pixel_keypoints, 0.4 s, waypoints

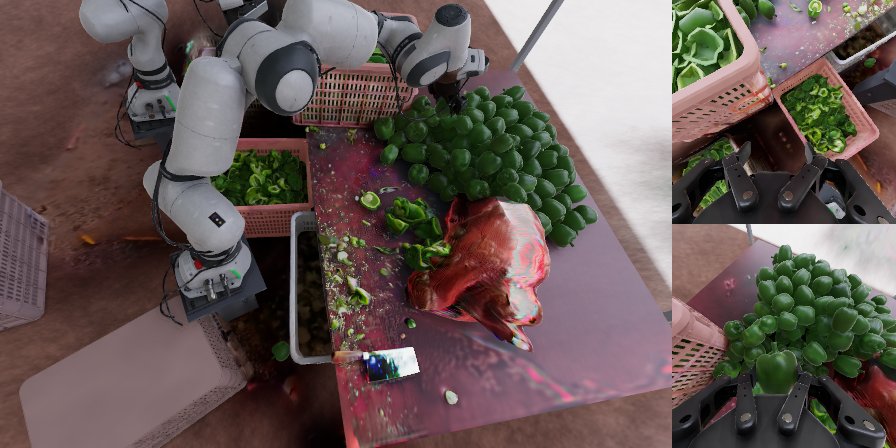R 356 -377 982, 30 22 93, 60 71 -37, 60. L -295 -577 1056, 14 57 81, -47 76 -46, 89. Camera 1302, 9 -47 -88

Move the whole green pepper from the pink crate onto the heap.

R635312531633335515640348530 L403197500
